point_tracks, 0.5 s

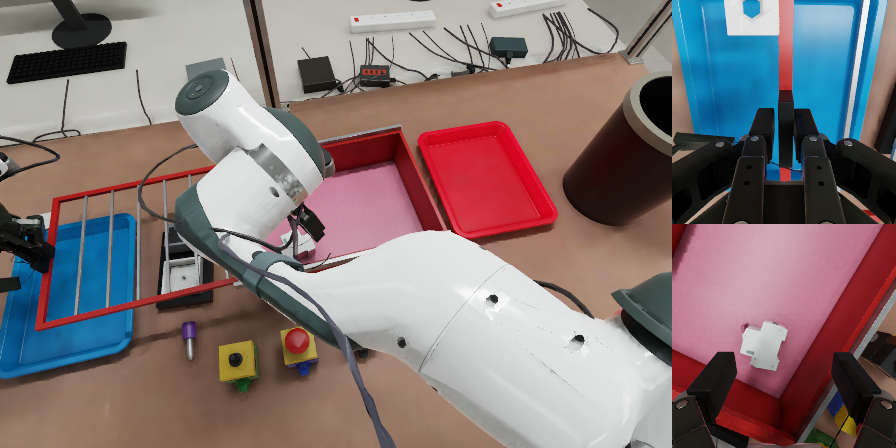R -66 -5 717, 22 37 90, 69 59 -42, 82. L -576 56 705, 1 48 88, 97 -22 12, 17. Camera 790, -1 -48 -88
0: (280.5, 194.5, 0.609)
1: (285.9, 206.9, 0.738)
2: (320.0, 237.3, 0.696)
10: (-14.1, 222.5, 0.600)
11: (48.6, 250.4, 0.707)
12: (28.5, 254.9, 0.703)

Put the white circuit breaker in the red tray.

0: (278.7, 202.1, 0.684)
1: (282.2, 219.3, 0.810)
2: (304.5, 252.1, 0.757)
10: (-14.1, 222.6, 0.600)
11: (48.5, 250.4, 0.707)
12: (28.6, 254.8, 0.703)
